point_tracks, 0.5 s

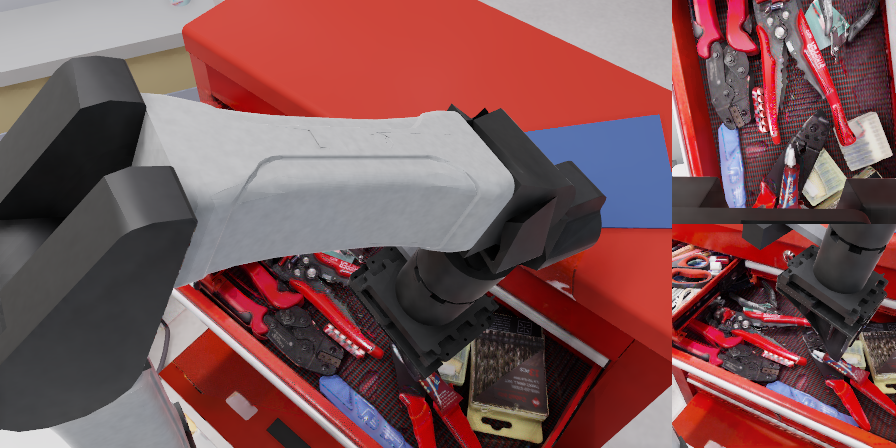R 84 125 571, -19 42 89, 77 -50 40, 29. Camera 605, 0 -59 -81
0: (481.6, 324.5, 0.465)
1: (409.6, 378.2, 0.561)
2: (448.4, 346.3, 0.581)

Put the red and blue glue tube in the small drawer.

0: (470.6, 329.4, 0.491)
1: (405.9, 377.7, 0.589)
2: (444.4, 347.7, 0.608)
